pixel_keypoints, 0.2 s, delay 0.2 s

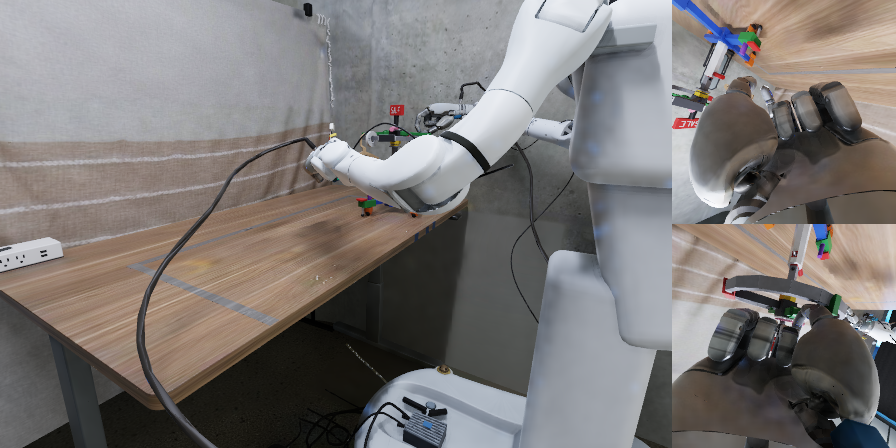R 297 -325 1306, -63 77 11, 74 64 -23, 0, tips -41 -157 227, -41 -161 226, -20 -142 134, 1 -143 131, 21 -149 123. L 17 -160 1135, 48 47 74, -77 -18 61, 11, tips -61 154 216, -61 173 216, -32 149 122, -11 151 120, 9 157 112. Camera 329, 0 -96 -27

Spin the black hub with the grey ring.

R605322488581361491585366492t500500500i500500500 L486387500500422502510424497t500500500i500500500
